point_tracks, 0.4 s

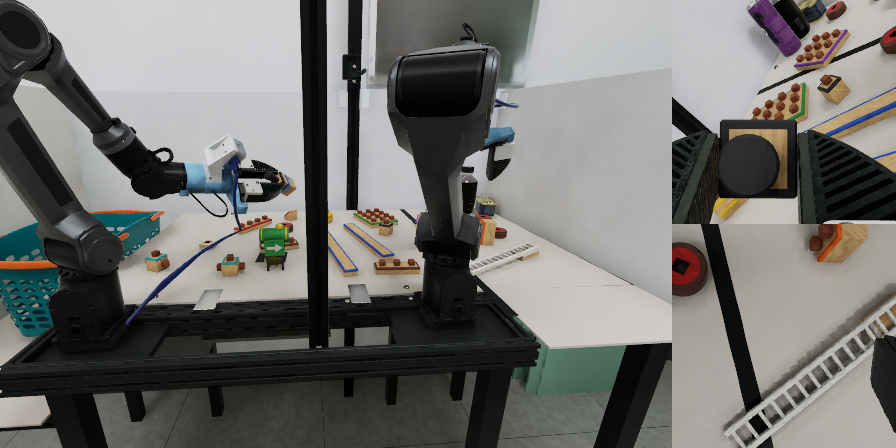R 271 -98 695, 24 63 74, 97 -14 -20, 96. L -135 -95 722, 82 -5 57, 37 80 -47, 31. Camera 318, 0 -95 -31
0: (466.8, 130.5, 0.606)
1: (435.5, 182.4, 0.707)
2: (492.6, 173.4, 0.684)
10: (218.7, 179.3, 0.654)
11: (277.9, 189.5, 0.710)
12: (271.4, 172.6, 0.734)

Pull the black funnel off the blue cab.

0: (461.0, 130.9, 0.606)
1: (438.4, 180.9, 0.703)
2: (473.9, 173.0, 0.695)
10: (218.7, 179.4, 0.654)
11: (275.9, 184.3, 0.717)
12: (273.3, 177.6, 0.727)
